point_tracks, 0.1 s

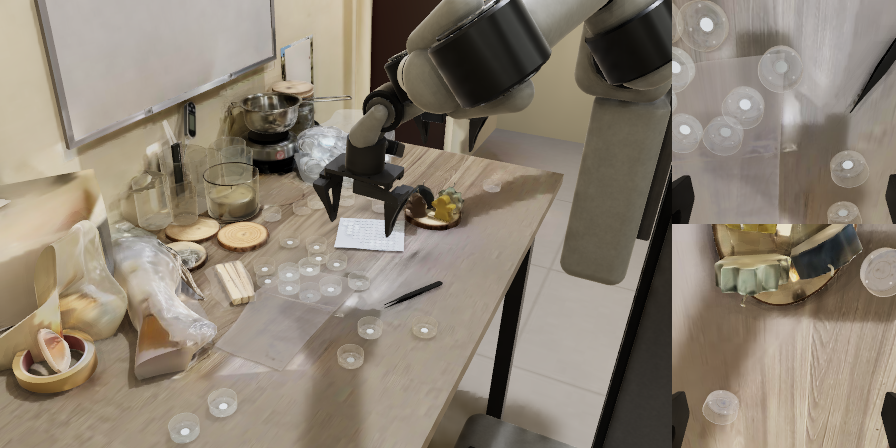R 217 -160 1250, 1 88 48, -88 -22 42, 89. L 38 -4 978, -4 87 50, 89 26 -38, 89. Camera 611, 0 -87 -49
0: (453.0, 80.4, 1.192)
1: (475.6, 146.2, 1.227)
2: (421.7, 136.9, 1.272)
10: (366.0, 148.0, 0.919)
11: (394.1, 230.7, 0.958)
12: (328.9, 212.1, 0.999)

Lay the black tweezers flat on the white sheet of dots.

10: (369.9, 150.6, 0.920)
11: (394.9, 232.9, 0.960)
12: (335.0, 214.5, 1.000)
